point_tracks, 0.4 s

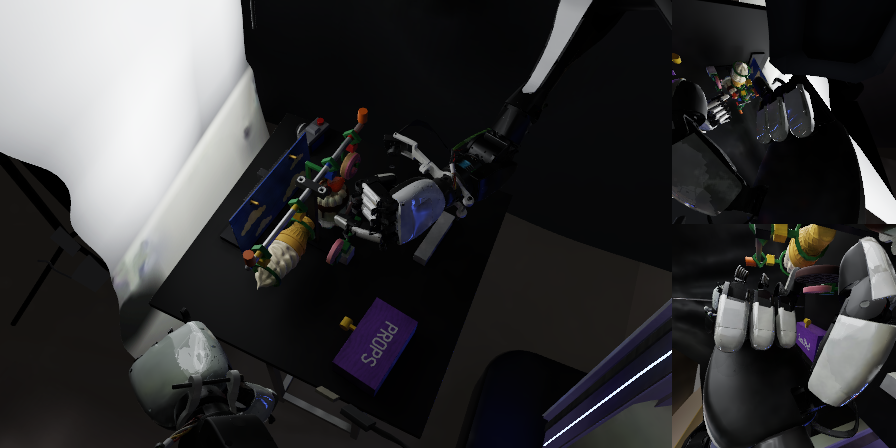R 24 -22 869, -69 34 64, 47 -46 75, 42, tips 35 104 72, 37 38 78, 22 74 7, 37 72 -7, 50 71 -23. L -120 181 630, 36 7 93, -75 -56 34, 58, tips 22 -113 80, 22 -29 82, 19 -76 9, 34 -74 0, 49 -77 -18. Camera 832, 0 -54 -84
0: (408.8, 181.4, 0.792)
1: (342.2, 218.8, 0.846)
2: (359.5, 202.0, 0.892)
3: (0.035, 0.104, 0.072)
4: (0.037, 0.038, 0.078)
5: (0.022, 0.074, 0.007)
6: (0.037, 0.072, -0.007)
7: (0.050, 0.071, -0.023)
10: (166.2, 401.9, 0.518)
11: (211.1, 356.4, 0.643)
12: (256.9, 400.2, 0.617)
13: (0.022, -0.113, 0.080)
14: (0.022, -0.029, 0.082)
15: (0.019, -0.076, 0.009)
16: (0.034, -0.074, 0.000)
17: (0.049, -0.077, -0.018)

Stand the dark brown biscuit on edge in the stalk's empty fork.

0: (411.0, 186.3, 0.793)
1: (350.2, 216.1, 0.863)
2: (355.8, 210.6, 0.878)
3: (0.035, 0.105, 0.072)
10: (166.3, 401.8, 0.518)
11: (209.6, 355.1, 0.644)
12: (258.3, 401.7, 0.616)
13: (0.022, -0.112, 0.080)
